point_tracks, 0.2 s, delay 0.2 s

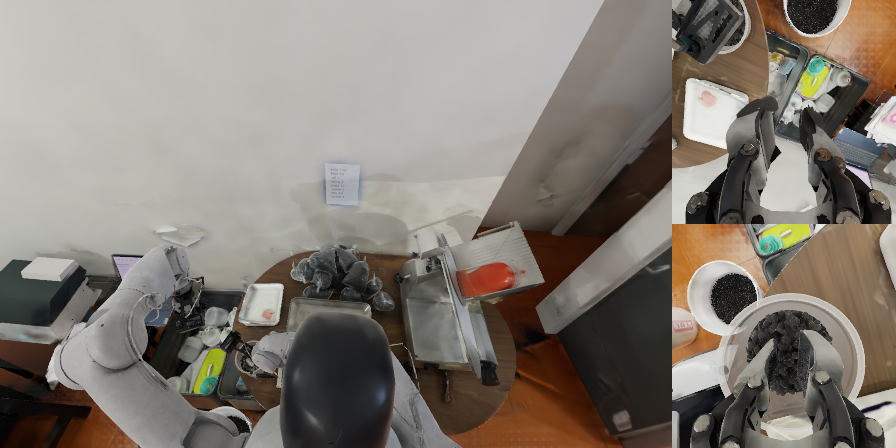R -323 490 1075, -53 40 75, 42 -65 64, 18. L -456 317 950, 8 85 53, -92 26 -28, 18. Camera 1214, 2 -69 -72
0: (259.5, 354.4, 0.984)
1: (245.7, 361.3, 1.063)
2: (252.0, 351.6, 1.087)
10: (183.7, 294.6, 0.887)
11: (190.5, 322.9, 0.945)
12: (202.9, 318.8, 0.956)

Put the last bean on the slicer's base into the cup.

0: (259.4, 353.1, 0.976)
1: (245.4, 360.2, 1.054)
2: (251.9, 350.2, 1.079)
10: (183.7, 294.6, 0.887)
11: (190.4, 323.0, 0.945)
12: (203.1, 318.7, 0.956)
